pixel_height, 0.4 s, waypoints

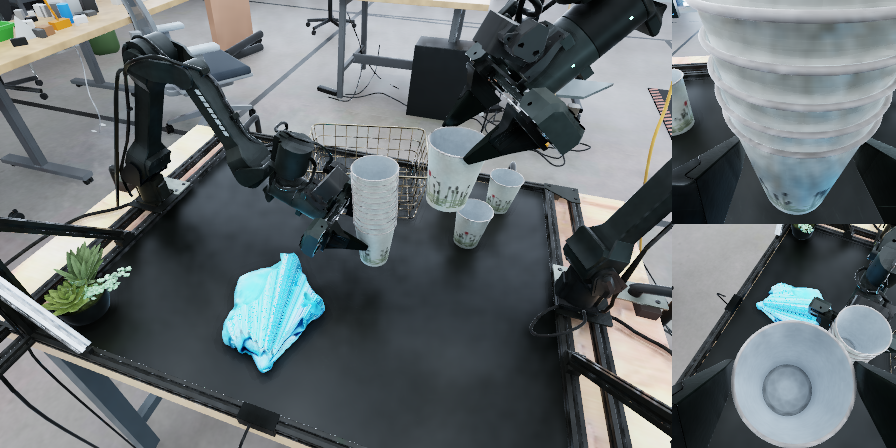R 150 228 406, -67 74 -6, -9 0 100, 74. L 58 471 500, 86 30 -41, -43 0 -90, 65. Camera 593, 0 67 74, 100 0 0

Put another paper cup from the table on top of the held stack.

R456127374500504500497 L369233122500500500496
